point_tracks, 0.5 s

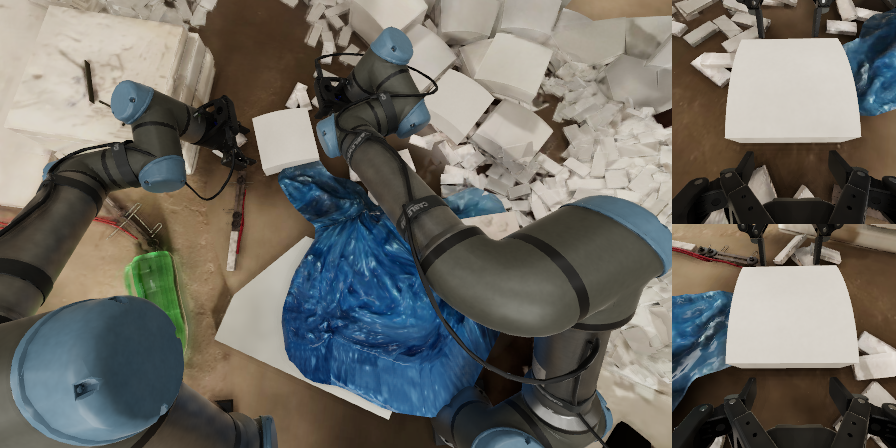R -41 -252 809, -52 27 81, -24 -96 17, 87. L -232 -208 794, 45 3 89, 24 96 -16, 87. Camera 789, 3 -17 -98
0: (344.6, 107.0, 0.711)
1: (325.7, 150.5, 0.800)
2: (316.7, 115.6, 0.818)
10: (214.4, 133.9, 0.687)
11: (254.7, 165.8, 0.786)
12: (247.1, 129.6, 0.803)

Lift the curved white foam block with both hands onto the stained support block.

0: (341.8, 109.1, 0.717)
1: (323.4, 152.1, 0.805)
2: (314.5, 117.4, 0.824)
10: (218.5, 133.8, 0.691)
11: (258.1, 165.4, 0.790)
12: (250.4, 129.4, 0.806)
